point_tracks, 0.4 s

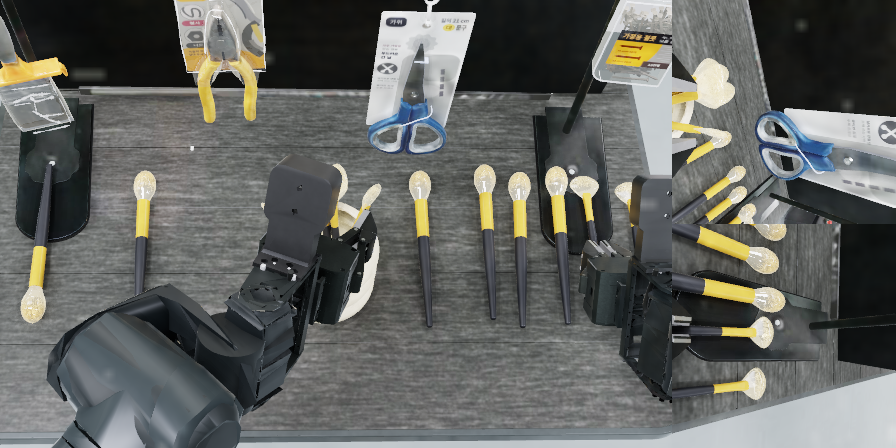R 283 35 959, -3 -30 95, 100 0 3, 7. L 4 -3 834, 31 -45 84, 93 31 -18, 36. Camera 875, 3 -47 -88
0: (638.8, 299.2, 0.844)
1: (587.2, 256.7, 0.958)
2: (611.9, 256.8, 0.959)
10: (295.4, 287.2, 0.734)
11: (367.7, 230.5, 0.829)
12: (312.2, 212.3, 0.839)

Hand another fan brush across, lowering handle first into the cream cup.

0: (645.6, 301.8, 0.825)
1: (595.4, 258.3, 0.940)
2: (614.2, 258.3, 0.940)
10: (289.0, 301.2, 0.721)
11: (364.2, 242.3, 0.816)
12: (306.9, 223.1, 0.826)
